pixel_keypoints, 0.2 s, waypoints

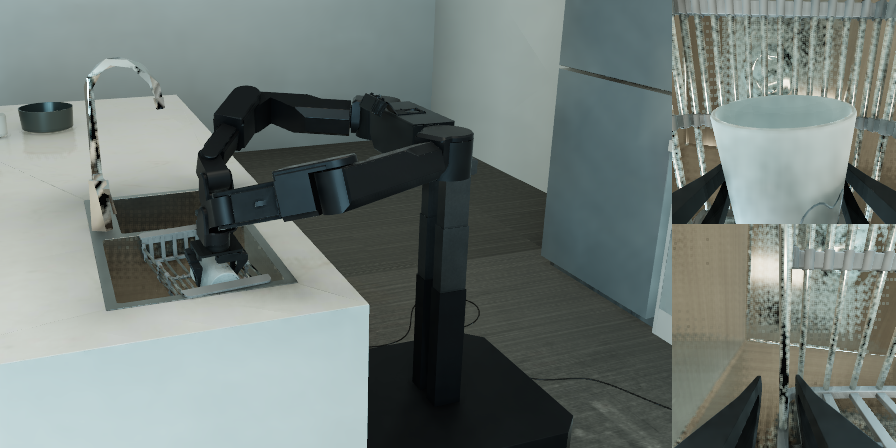R -293 50 2013, 3 96 28, -88 16 -44, 29. L -271 122 1782, -10 85 51, 88 -16 44, 79. Base. Camera 706, 0 -94 -34

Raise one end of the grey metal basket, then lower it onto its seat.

R381461500389529497381531503 L382515501399577499363588502 B500500500
